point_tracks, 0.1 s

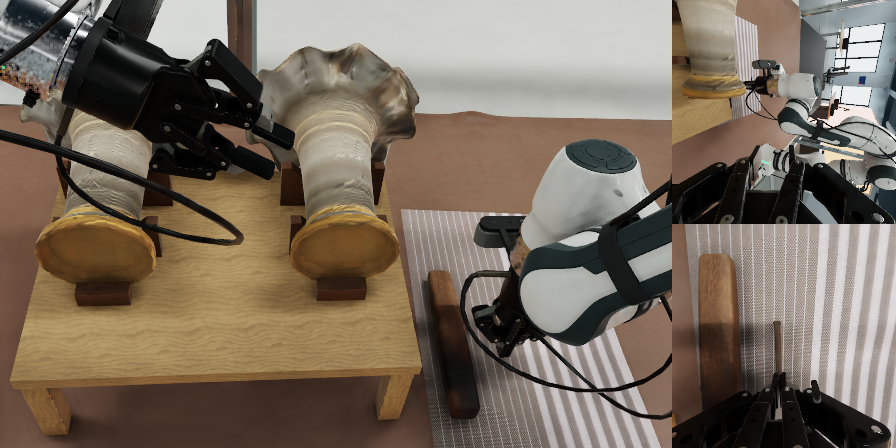R 234 171 935, -10 68 72, 99 0 14, 5. L -57 -63 595, 86 40 31, 50 -61 -62, 36. Camera 812, 9 -67 -74
0: (531.1, 294.7, 0.848)
1: (495.9, 347.7, 0.933)
2: (513.3, 347.2, 0.937)
10: (142.1, 89.3, 0.558)
11: (286.2, 129.9, 0.578)
12: (257.7, 173.0, 0.613)

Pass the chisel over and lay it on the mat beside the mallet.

0: (524.8, 299.0, 0.859)
1: (492.7, 350.1, 0.945)
2: (506.5, 349.7, 0.948)
10: (141.9, 89.4, 0.558)
11: (285.7, 130.4, 0.578)
12: (257.7, 172.8, 0.612)
